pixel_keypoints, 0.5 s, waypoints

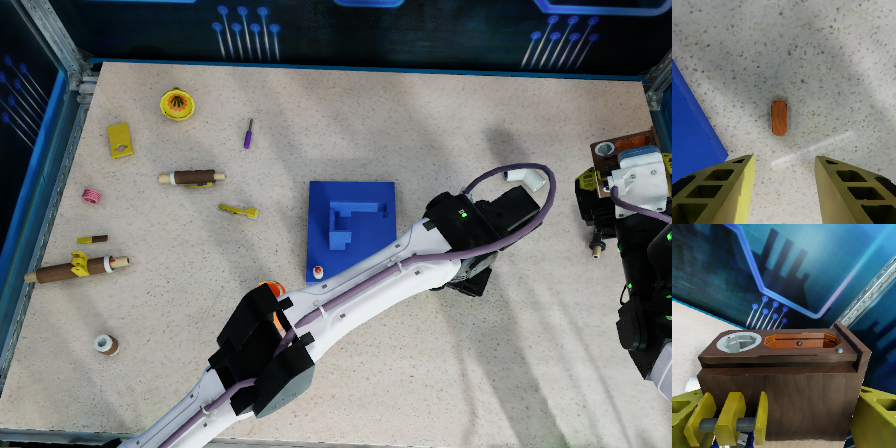R 387 -72 690, 14 -81 57, 87 -17 -46, 76. L 171 70 793, 12 22 97, 91 37 -20, 38. Camera 826, 1 -43 -90

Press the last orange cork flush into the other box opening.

R807531500766426487813412514 L617561527627587525590565524
